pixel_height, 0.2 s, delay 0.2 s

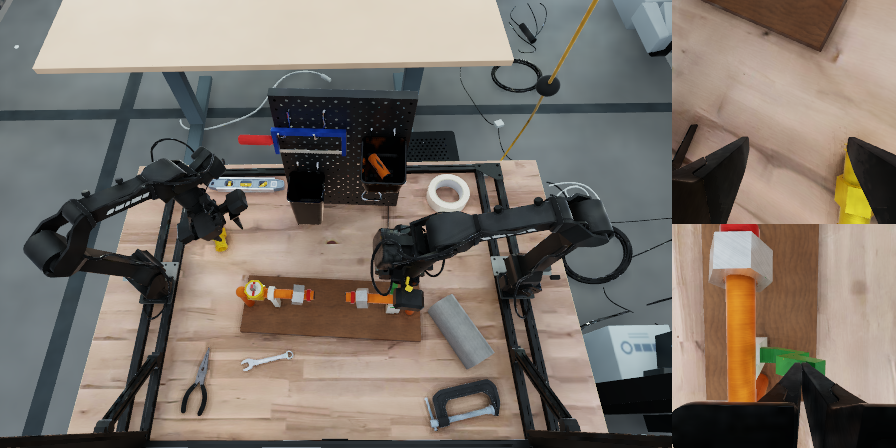R 116 882 301, -25 97 1, 6 0 100, 0. L -301 915 438, 37 91 -17, -87 28 -39, 61. Camera 1029, -3 89 45, 100 3 0

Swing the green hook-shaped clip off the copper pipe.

R397277147 L223229103495506510501
